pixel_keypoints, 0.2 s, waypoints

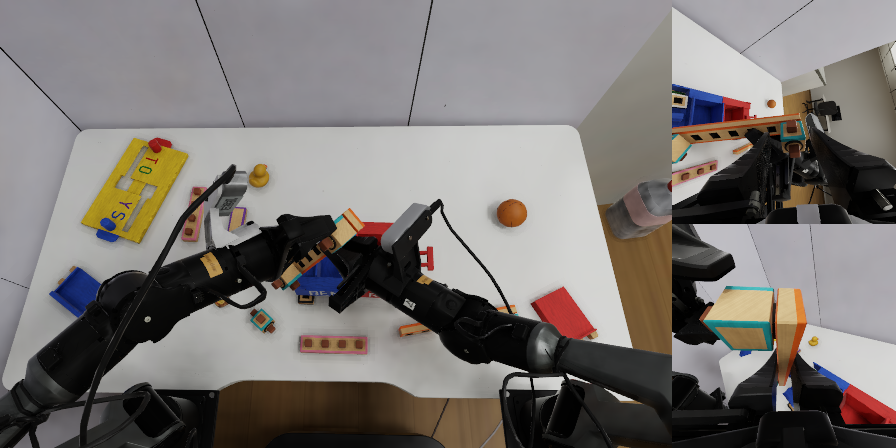R -5 28 626, -78 -46 43, 63 -53 57, 15. L -27 12 550, 77 -31 56, 44 -37 -82, 53. Camera 854, -4 -40 -92

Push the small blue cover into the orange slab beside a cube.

R565592502493532511502521497 L380552504471483526455506494
